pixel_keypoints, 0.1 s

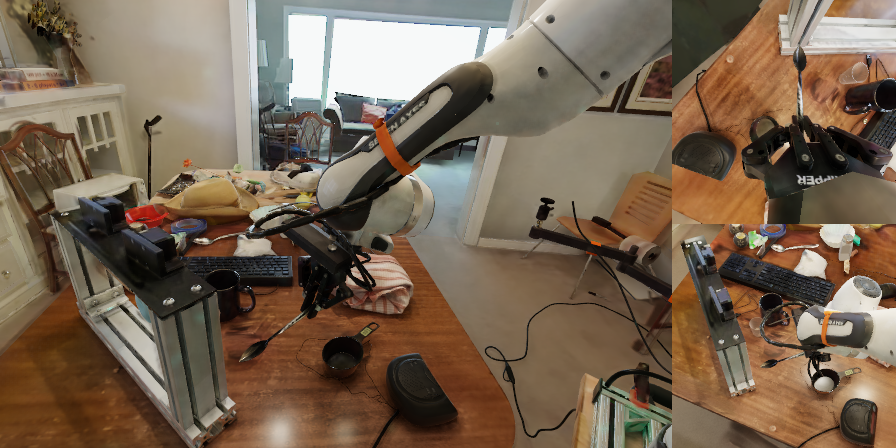R -51 166 655, -38 88 30, -69 -48 53, 13. Camera 572, 8 -90 -44

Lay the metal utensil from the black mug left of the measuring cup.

R513574479487658465481648458
